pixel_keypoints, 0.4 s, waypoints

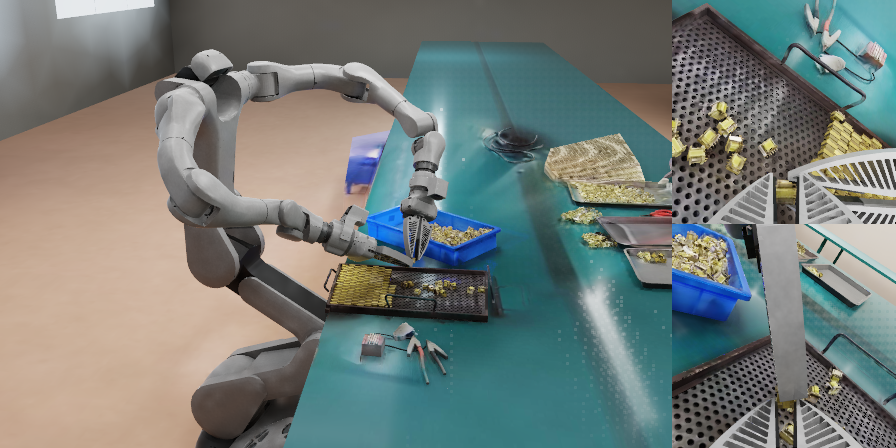R 189 103 1873, 89 33 33, 39 -15 -91, 11. L 209 82 1882, -17 91 -37, -85 -33 -41, 15. Camera 815, 0 -94 -34

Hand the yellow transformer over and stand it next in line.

R531536500565558505575555496 L583485500573543501581548499
